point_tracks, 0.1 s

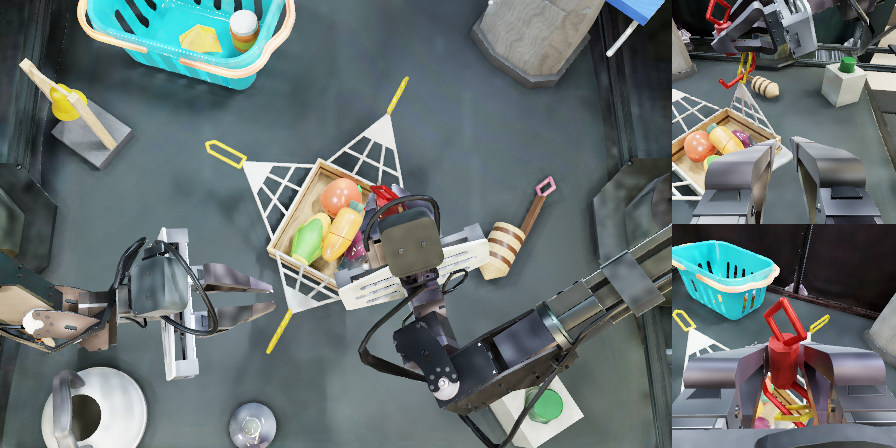R 55 -20 679, -24 -79 57, 95 -32 -4, 18. L -79 79 691, 93 -1 38, 14 95 -30, 9. Camera 848, 0 -29 -96
0: (424.2, 301.8, 0.611)
1: (370.9, 210.6, 0.680)
2: (405.1, 199.2, 0.679)
10: (146.7, 304.6, 0.646)
11: (263.8, 311.1, 0.687)
12: (261.0, 284.4, 0.695)

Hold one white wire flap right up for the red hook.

0: (416.2, 296.6, 0.608)
1: (371.0, 204.1, 0.678)
2: (388.9, 198.0, 0.678)
10: (145.8, 309.8, 0.675)
11: (257.4, 320.3, 0.714)
12: (257.3, 302.4, 0.720)
